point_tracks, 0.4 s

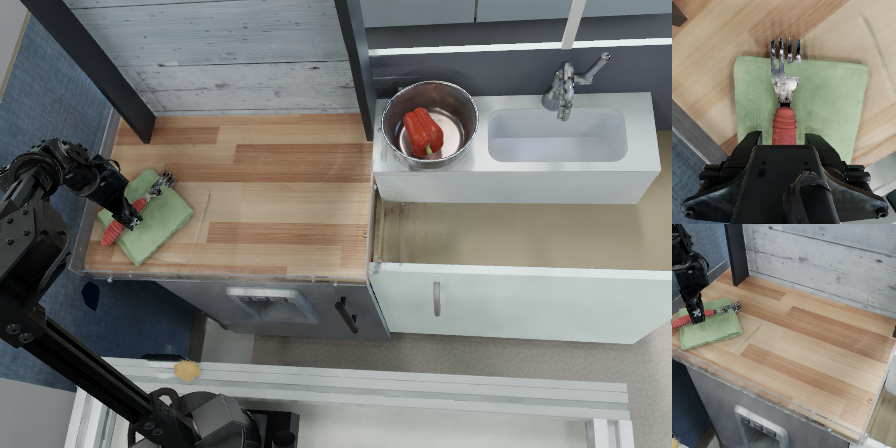R -287 -17 798, 16 37 91, 74 57 -36, 39. Camera 704, -17 -37 -91
0: (71.4, 170.8, 0.689)
1: (109.0, 199.2, 0.809)
2: (135.7, 223.9, 0.788)

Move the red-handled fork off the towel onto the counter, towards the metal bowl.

0: (73.4, 172.3, 0.694)
1: (118.8, 207.8, 0.808)
2: (127.9, 216.2, 0.800)
